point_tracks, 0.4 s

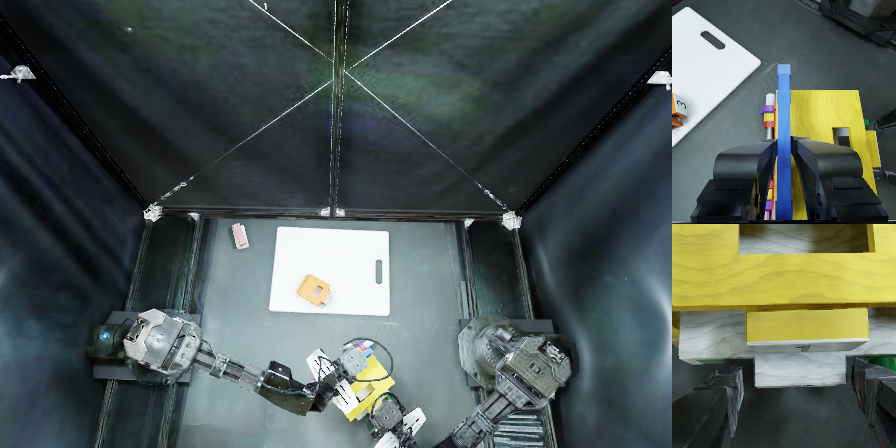R 107 483 1073, -43 -17 89, 79 -55 27, 48. L 32 362 1043, 46 0 89, 62 72 -32, 10. Camera 1254, 3 -42 -91
0: (404.4, 441.2, 0.967)
1: (367.5, 420.6, 1.064)
2: (387.8, 402.6, 1.083)
10: (325.3, 385.3, 0.936)
11: (352.4, 373.8, 1.038)
12: (344.9, 363.9, 1.048)

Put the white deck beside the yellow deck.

0: (422.8, 444.0, 0.928)
1: (380.9, 425.9, 1.021)
2: (400.3, 406.5, 1.044)
10: (325.4, 385.2, 0.937)
11: (351.3, 372.0, 1.040)
12: (346.3, 365.4, 1.046)
